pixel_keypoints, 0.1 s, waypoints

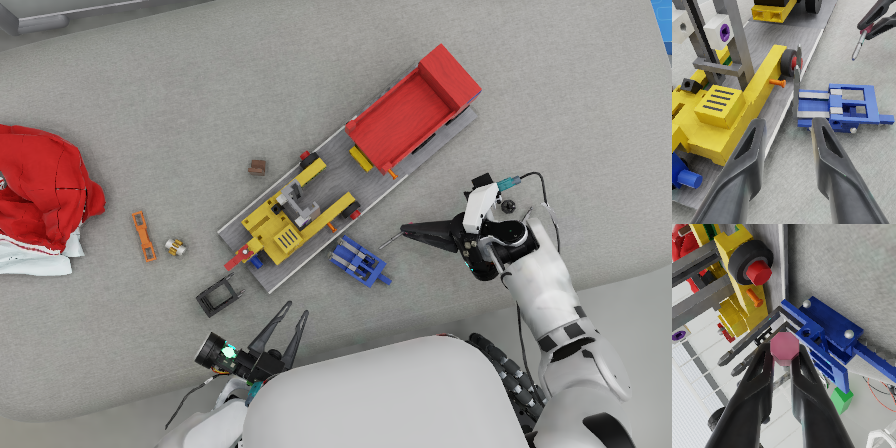R 105 7 977, -86 -11 49, 37 53 76, 9. L -52 116 901, 48 -82 31, 86 51 5, 22. Camera 1023, 1 -9 -100

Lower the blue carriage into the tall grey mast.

R661524500574502504578514497 L429737511487629530457603531
